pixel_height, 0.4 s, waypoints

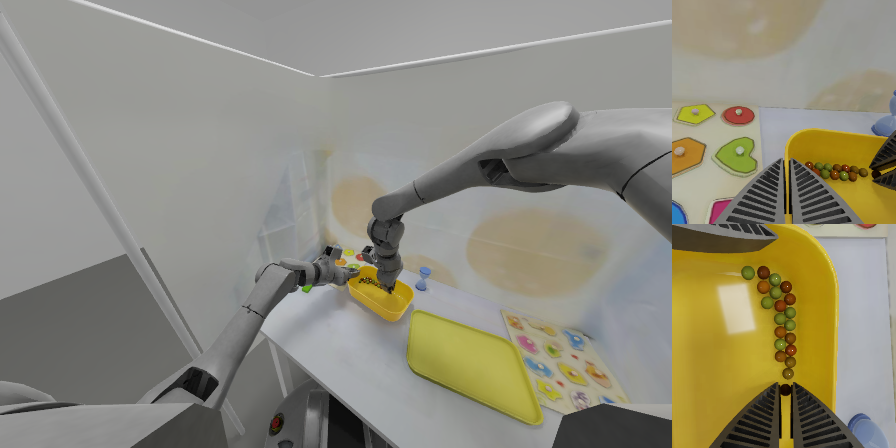R 212 566 534, 24 94 25, 64 -34 69, 10. L 87 538 604, 66 49 57, 71 -17 -68, 4. Base. Camera 592, 0 46 89, 100 0 0

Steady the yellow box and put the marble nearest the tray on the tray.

R399287074494503499496 L357272054500500500496 B500500500
